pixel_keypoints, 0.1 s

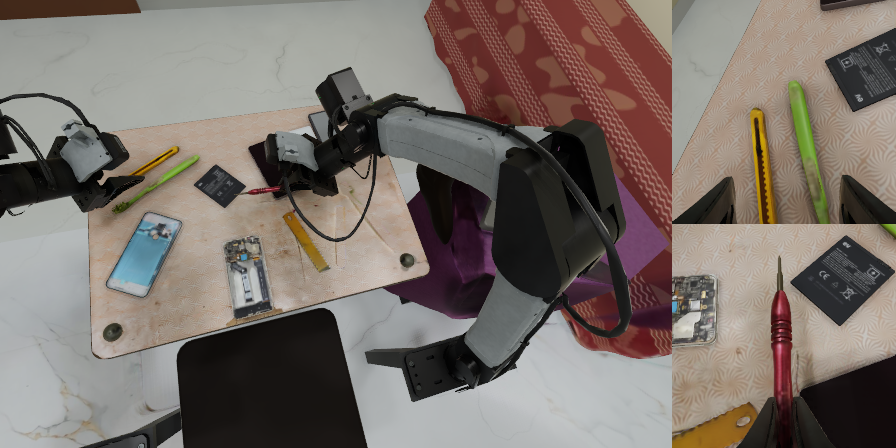R -92 -71 593, -78 36 52, -21 -92 33, 8. L -364 -100 559, 41 -32 85, 54 84 5, 51. Camera 614, 12 -37 -92

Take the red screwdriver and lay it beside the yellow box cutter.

R468393488420447487418433483 L242466454332457460312391414
